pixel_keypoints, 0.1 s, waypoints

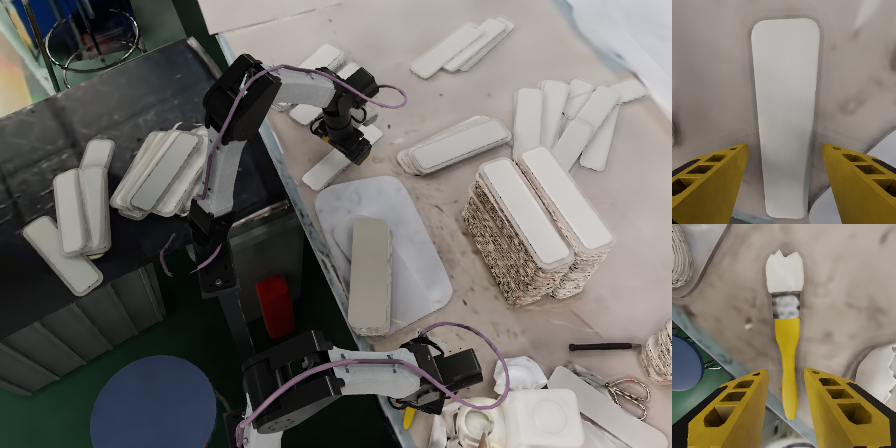R 149 315 1210, 7 30 95, 95 28 -15, 35. L 19 -177 1513, 11 38 92, 74 58 -33, 74. Camera 1225, 0 -52 -85

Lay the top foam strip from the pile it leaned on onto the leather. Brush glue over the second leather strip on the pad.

R583743509566743508591754509 L502352504521408503494377503
